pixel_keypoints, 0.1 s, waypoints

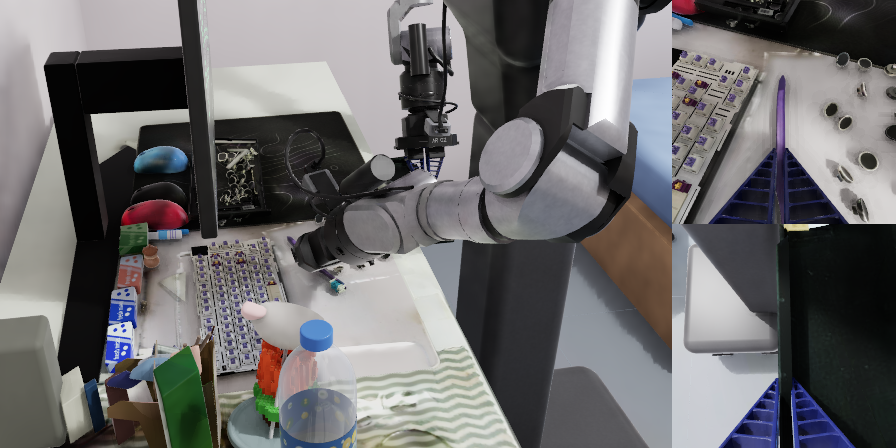R 181 -67 1585, 9 100 0, -98 9 -15, 12. L -36 56 1250, -39 21 90, 86 -25 44, 9. Camera 688, 0 -87 -50

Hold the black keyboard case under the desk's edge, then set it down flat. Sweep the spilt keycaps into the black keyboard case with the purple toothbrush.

R578372478587464478577465479 L508532500483550499472556502
